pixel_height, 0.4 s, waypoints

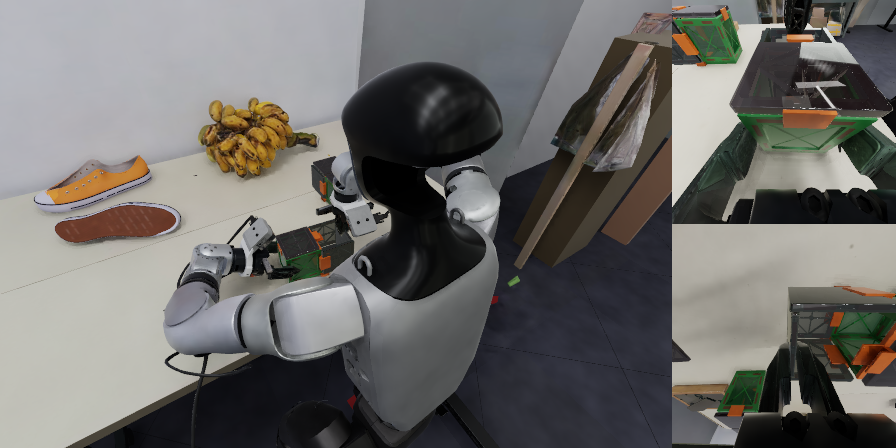R 18 498 545, -3 100 8, -90 1 -44, 6. L -99 528 487, 81 41 41, 46 -1 -89, 73. Camera 572, 0 66 75, 100 0 0

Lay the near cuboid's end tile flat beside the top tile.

R349228078500500500494 L290259044500500500487
